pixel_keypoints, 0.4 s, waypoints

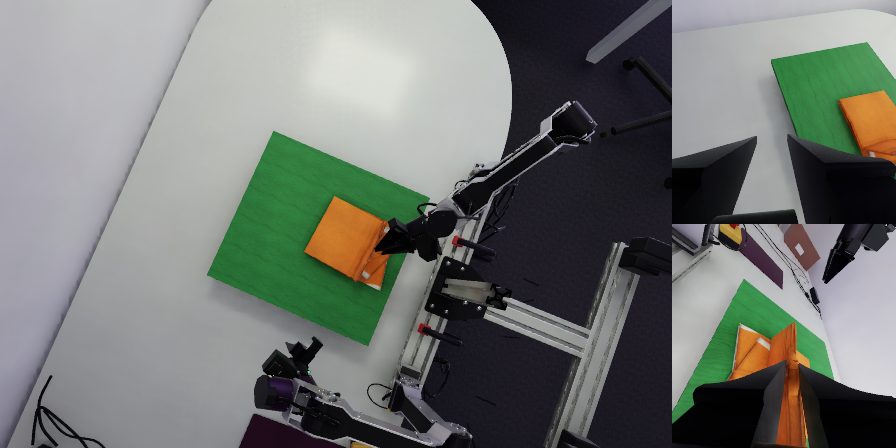R 109 63 1046, -79 46 40, -58 -36 -73, 12. L -119 290 966, -37 -21 90, 65 -75 9, 37. Camera 1222, 1 -10 -100

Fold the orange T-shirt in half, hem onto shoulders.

R598521529560551535555550543 L463736500455680500440705500
